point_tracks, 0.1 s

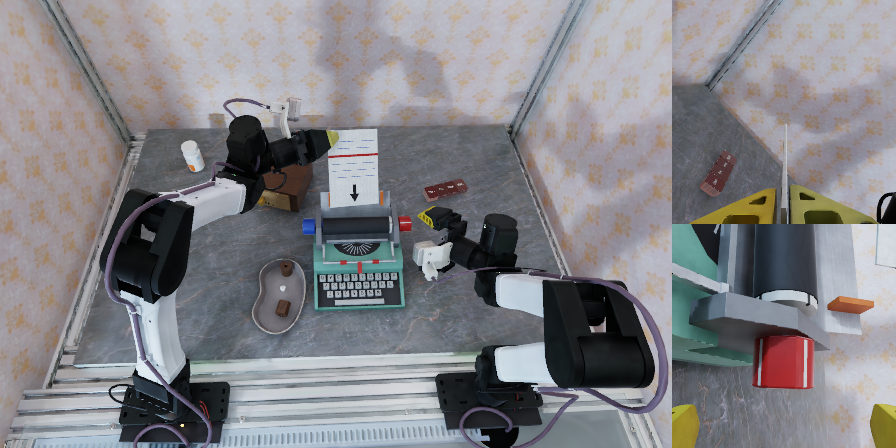R 190 17 896, -67 -36 65, -1 -87 -50, 74. L -7 -179 833, 92 -34 21, 29 19 -94, 1. Camera 866, 1 -56 -83
0: (469.7, 254.3, 0.818)
1: (419.8, 249.6, 0.919)
2: (423.9, 213.2, 0.872)
10: (277.3, 155.1, 0.808)
11: (333.9, 137.0, 0.823)
12: (331.0, 137.2, 0.843)

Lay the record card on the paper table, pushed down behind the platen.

0: (469.7, 254.4, 0.818)
1: (419.8, 249.8, 0.919)
2: (423.9, 213.2, 0.872)
10: (280.1, 158.0, 0.825)
11: (335.6, 141.4, 0.841)
12: (333.0, 141.6, 0.860)
